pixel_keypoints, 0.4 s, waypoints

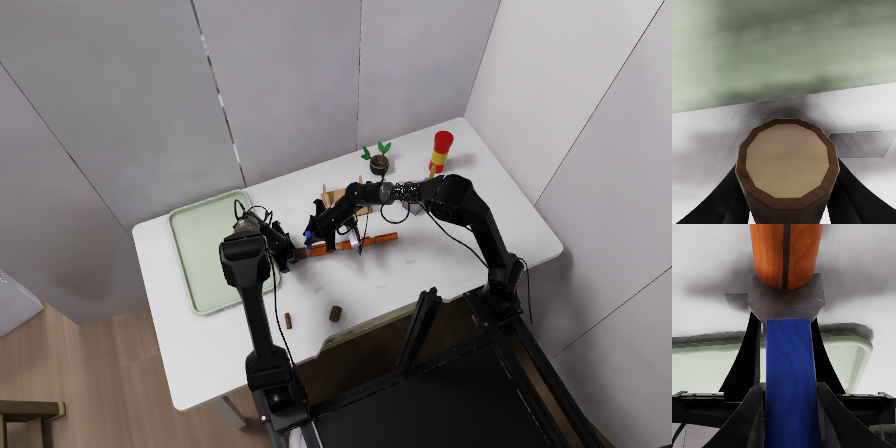R -76 40 1381, -63 52 58, 23 84 -49, 22. L -127 91 1446, 45 39 80, -21 -83 52, 34. Camera 1292, -1 -53 -85

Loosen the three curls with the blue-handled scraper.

R506487504479513502481527506 L436524500457537498460556502
